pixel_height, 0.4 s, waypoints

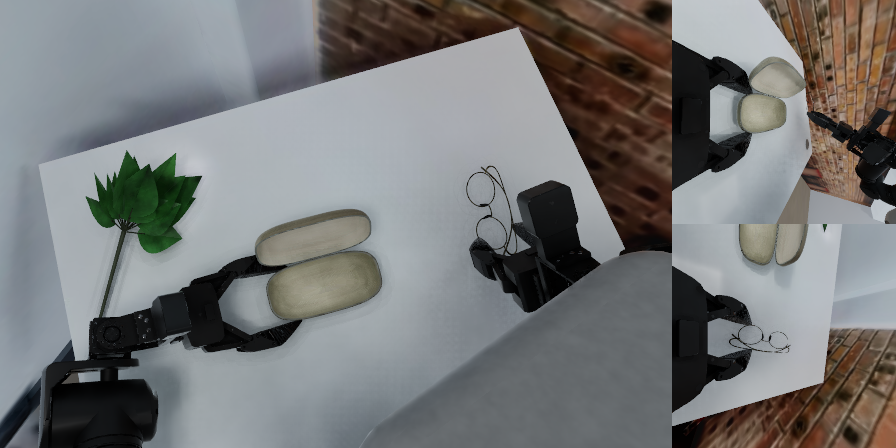R 227 776 218, -12 81 57, 93 -10 35, 48. L -62 828 144, 88 37 28, 26 11 -96, 72. Camera 840, 0 96 29, 100 0 0

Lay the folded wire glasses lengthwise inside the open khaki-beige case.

R486237070502449494489 L293295012500500500482
